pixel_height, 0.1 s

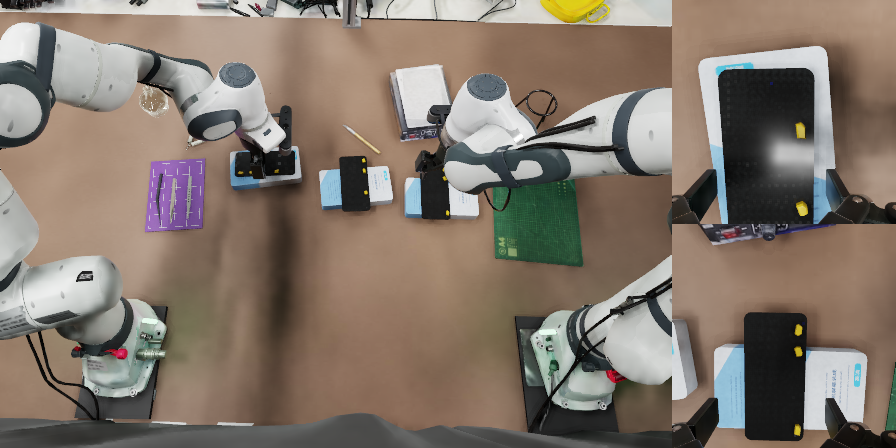R 267 1011 524, 0 100 0, 100 0 -2, 88. L -197 1079 601, 0 100 -1, 3 -1 -100, 88. Camera 1118, 0 93 36, 100 0 0

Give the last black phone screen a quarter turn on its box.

R442176107500500500501 L264161036501499499499
